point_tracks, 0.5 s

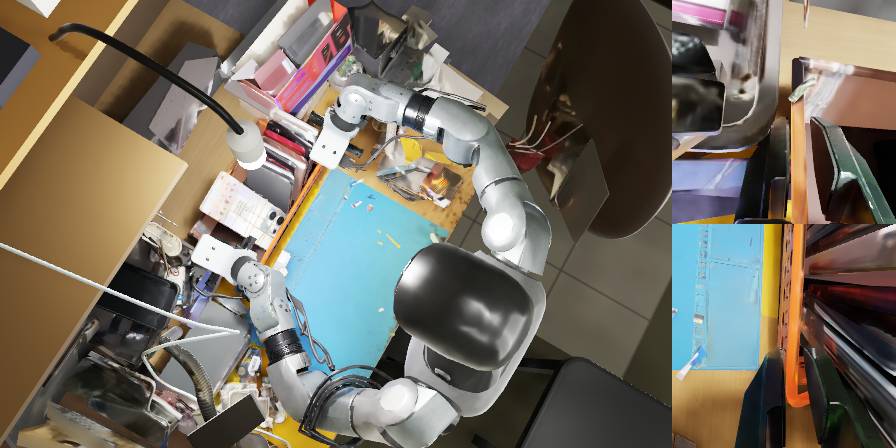R -26 -118 1136, -37 55 75, -87 -48 -8, 12. L -228 38 1117, -66 -36 66, 50 -86 3, 13. Camera 1142, 0 -20 -98
0: (346.8, 115.1, 1.046)
1: (329.1, 163.7, 1.137)
2: (314.1, 155.3, 1.135)
10: (247.4, 272.5, 1.037)
11: (214.3, 237.2, 1.117)
12: (205.0, 252.9, 1.116)

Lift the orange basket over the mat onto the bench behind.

0: (356.3, 116.3, 1.040)
1: (332.6, 161.6, 1.132)
2: (317.5, 152.4, 1.126)
10: (251.5, 274.6, 1.022)
11: (217.6, 238.4, 1.102)
12: (207.7, 255.7, 1.101)
